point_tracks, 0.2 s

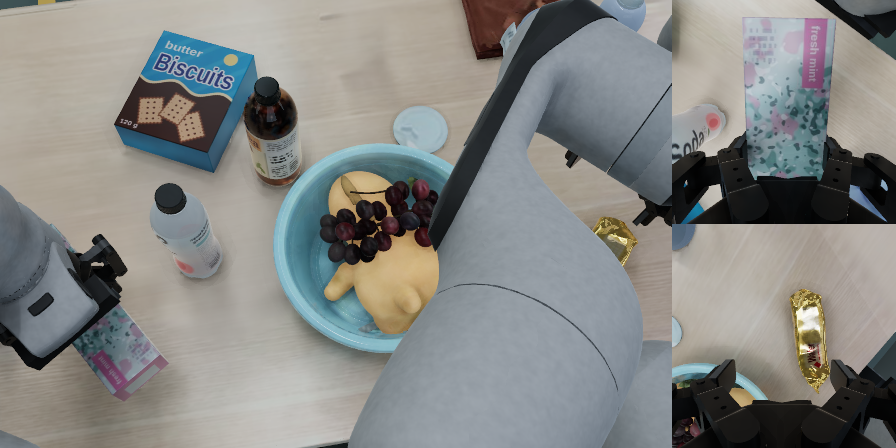R 291 -39 818, 0 37 93, 68 68 -27, 85. L -268 92 820, 7 35 93, -74 65 -18, 56. Camera 944, 0 -37 -93
0: (651.4, 133.5, 0.707)
1: (570.5, 155.3, 0.832)
2: (646.7, 220.8, 0.804)
10: (37.2, 278.0, 0.708)
11: (57.8, 333.5, 0.813)
12: (114.2, 285.9, 0.827)

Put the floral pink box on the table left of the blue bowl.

0: (651.3, 133.5, 0.706)
1: (570.5, 155.2, 0.832)
2: (646.7, 220.7, 0.804)
10: (45.7, 285.8, 0.734)
11: (81.2, 324.7, 0.843)
12: (107.1, 301.9, 0.849)
